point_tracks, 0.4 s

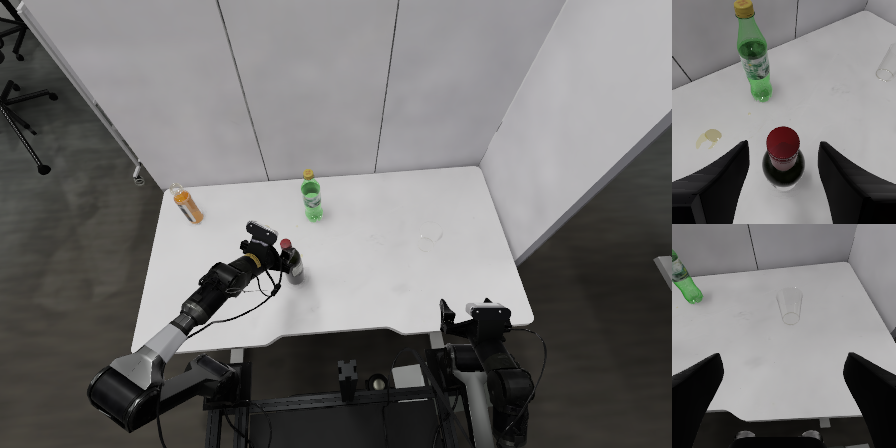R 303 189 829, -7 -49 87, 100 0 8, 99. L -142 60 923, 38 -25 89, 88 41 -26, 56. Camera 1068, -3 -51 -86
0: (487.9, 344.7, 0.725)
1: (440.5, 305.0, 0.825)
2: (489.9, 304.2, 0.834)
10: (254.3, 263.2, 0.816)
11: (293.8, 253.2, 0.913)
12: (269.3, 240.8, 0.933)

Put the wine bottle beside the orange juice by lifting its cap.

0: (487.9, 344.6, 0.725)
1: (440.6, 305.0, 0.825)
2: (490.0, 304.1, 0.834)
10: (262.1, 259.0, 0.844)
11: (299.6, 249.6, 0.940)
12: (275.7, 237.6, 0.960)
